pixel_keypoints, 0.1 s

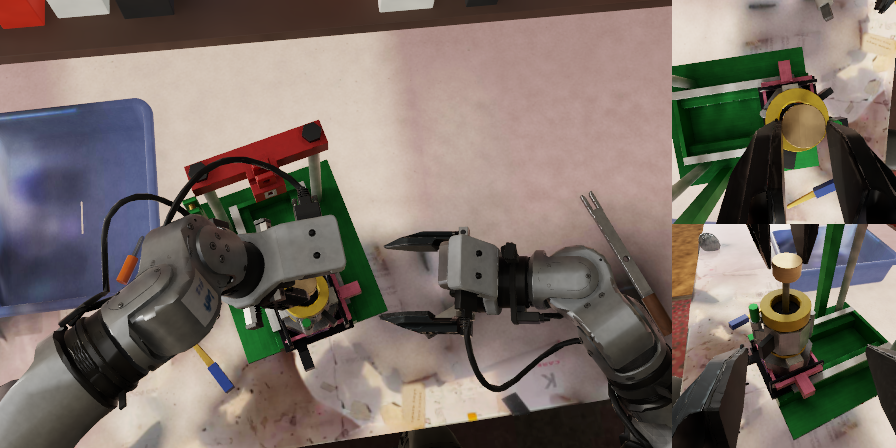R 57 57 746, -94 2 35, 7 -96 27, 65. L -36 57 731, 46 18 87, 21 93 -30, 24. Camera 899, 0 -27 -96

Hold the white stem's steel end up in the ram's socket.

R680586500555653499560521501 L393567507466604511462576501
